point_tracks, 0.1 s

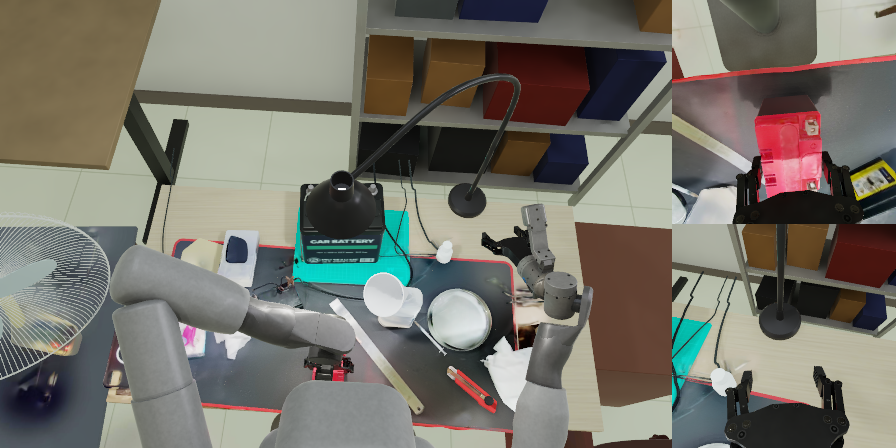R 391 23 1223, -16 -46 88, 98 -18 8, 72. L -16 314 1129, -1 45 89, -99 -10 4, 66. Camera 1251, 1 -44 -90
0: (525.5, 260.0, 1.118)
1: (482.5, 237.3, 1.219)
2: (519.8, 230.2, 1.227)
10: (328.6, 355.5, 1.022)
11: (309.3, 365.5, 1.131)
12: (348.5, 370.1, 1.127)

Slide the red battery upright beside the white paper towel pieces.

10: (314.8, 350.8, 1.023)
11: (305.8, 362.0, 1.132)
12: (326.6, 364.2, 1.130)
